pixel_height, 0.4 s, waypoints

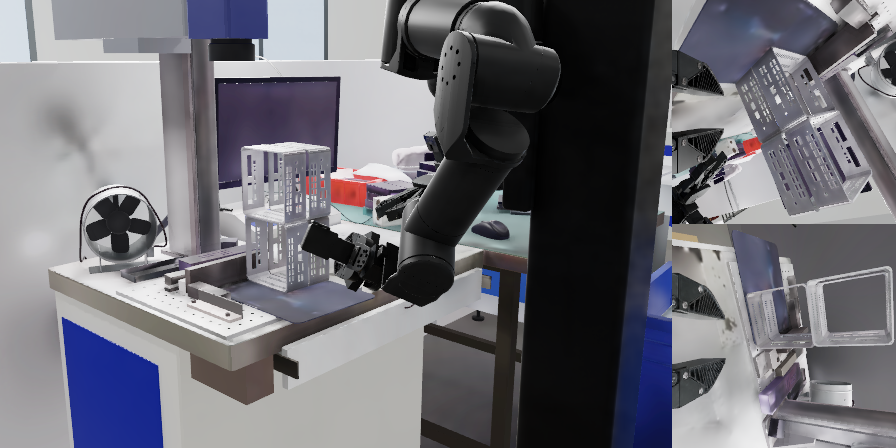R 110 350 1572, -82 33 -47, -48 4 88, 39. L 18 345 1205, -26 16 95, 39 -88 26, 35. Camera 456, 0 23 97, 100 0 0

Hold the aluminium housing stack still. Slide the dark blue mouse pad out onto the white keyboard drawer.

R372231079499485505493 L352274077513503480498
